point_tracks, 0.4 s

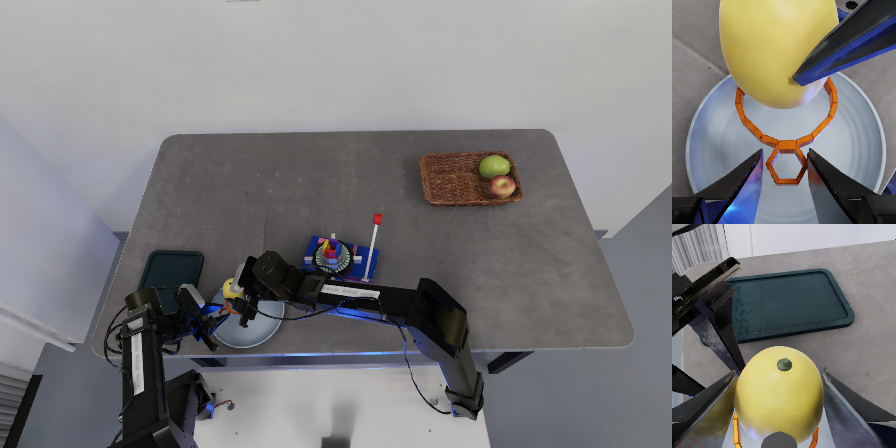R -234 150 882, -81 10 57, 26 -82 51, 51. L -273 213 915, 55 -5 83, 67 62 -41, 26. Camera 986, -3 -53 -85
0: (272.1, 289.0, 0.813)
1: (228.6, 303.2, 0.864)
2: (240.7, 275.5, 0.900)
10: (177.4, 326.1, 0.816)
11: (227.6, 319.6, 0.906)
12: (217.1, 305.8, 0.925)

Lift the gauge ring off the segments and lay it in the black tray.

0: (274.3, 293.3, 0.830)
1: (231.8, 306.5, 0.882)
2: (243.1, 280.3, 0.916)
10: (177.4, 326.1, 0.816)
11: (227.4, 319.3, 0.906)
12: (217.4, 306.2, 0.924)
